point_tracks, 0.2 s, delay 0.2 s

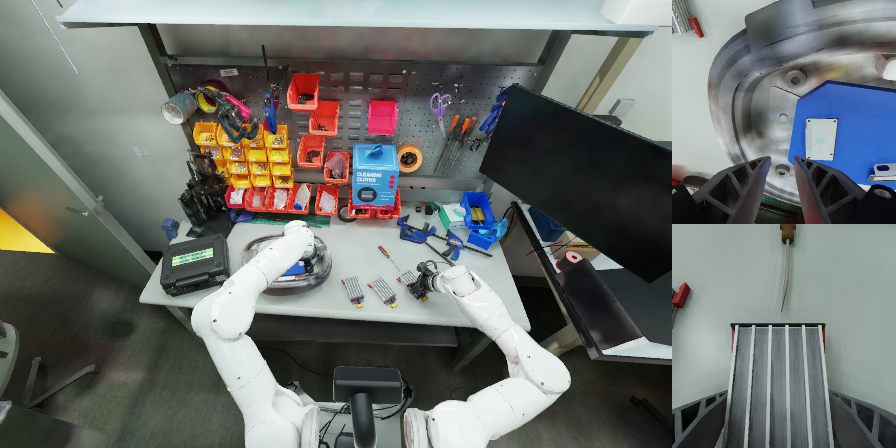R 325 252 1232, -31 18 93, 84 -40 36, 57. L -106 125 1166, 2 28 96, -97 22 -4, 15. Camera 1112, 0 -66 -75
0: (430.7, 284.1, 1.120)
1: (406.3, 288.2, 1.218)
2: (419.9, 279.5, 1.246)
10: (305.8, 249.4, 1.051)
11: (305.1, 256.5, 1.165)
12: (313.8, 254.5, 1.167)

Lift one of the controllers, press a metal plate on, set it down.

0: (431.9, 284.3, 1.121)
1: (406.0, 289.4, 1.216)
2: (423.1, 278.6, 1.250)
10: (306.1, 249.0, 1.075)
11: (301.0, 256.5, 1.185)
12: (309.8, 254.4, 1.192)
